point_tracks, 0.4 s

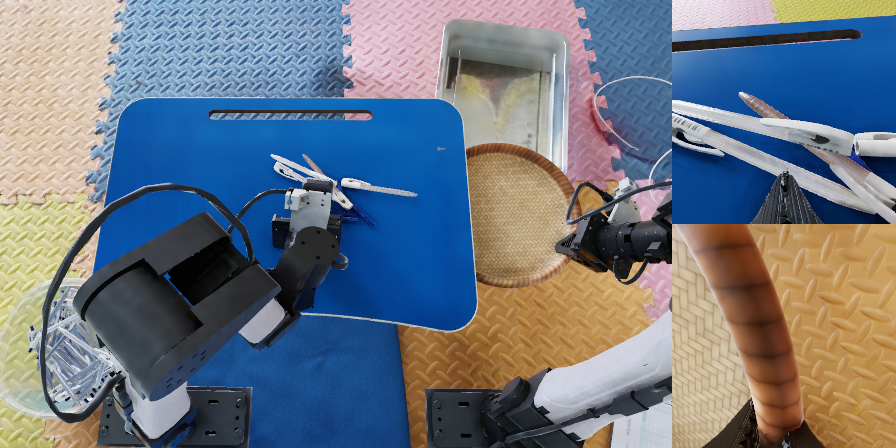R 379 40 786, -34 11 94, 81 54 23, 11. L -34 -43 760, 11 -74 66, 99 13 -2, 0. Camera 722, -1 -31 -95
0: (630.3, 242.9, 0.673)
1: (557.6, 243.1, 0.782)
2: (570.4, 252.9, 0.789)
10: (302.8, 256.0, 0.681)
11: (321.0, 197.9, 0.760)
12: (308.7, 196.3, 0.760)

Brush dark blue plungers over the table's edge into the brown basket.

0: (630.3, 242.8, 0.673)
1: (559.8, 244.7, 0.784)
2: (568.2, 251.2, 0.788)
10: (345.3, 266.2, 0.694)
11: (356.2, 213.7, 0.783)
12: (344.3, 211.7, 0.782)
